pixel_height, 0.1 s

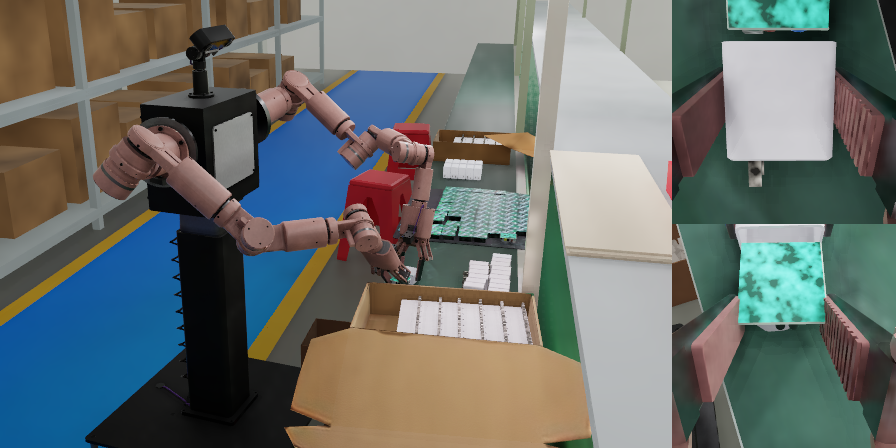R 161 814 1780, 35 77 54, 84 0 -55, 40. L 200 820 1842, -13 97 -23, -85 1 53, 48. Camera 839, 0 34 94, 100 0 0

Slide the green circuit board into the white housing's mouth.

R397282025500499500490 L408275020500499500489
